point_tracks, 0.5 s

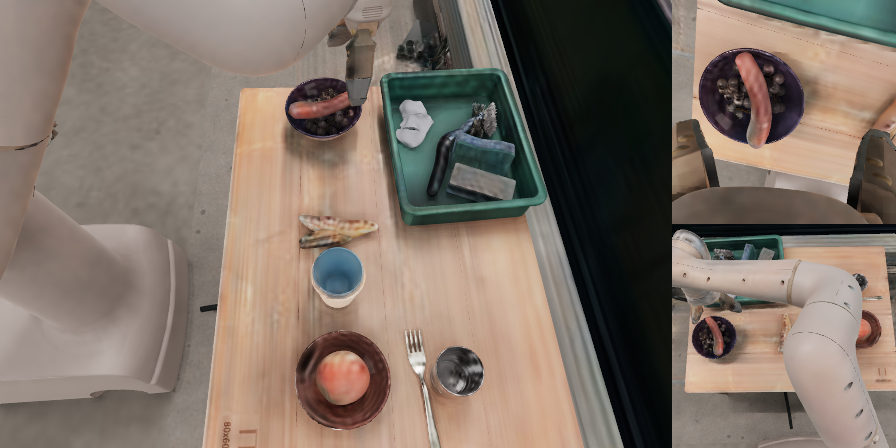R 16 -268 770, -14 48 87, 29 86 -43, 139. Camera 754, 0 -45 -89
0: (357.4, 13.4, 0.666)
1: (332.5, 44.2, 0.804)
2: (359.1, 106.9, 0.736)

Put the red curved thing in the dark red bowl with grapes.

done
